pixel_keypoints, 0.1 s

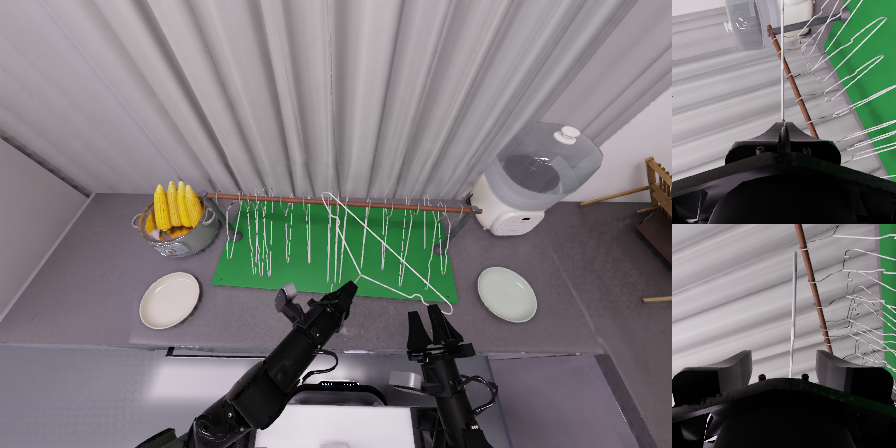R 182 188 476, -16 -86 48, -33 51 80, 59. L 28 130 458, 60 -49 63, -35 55 76, 2. Camera 865, 0 -53 -85

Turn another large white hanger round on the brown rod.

R607725516597618522572633523 L473667500512597494515594504
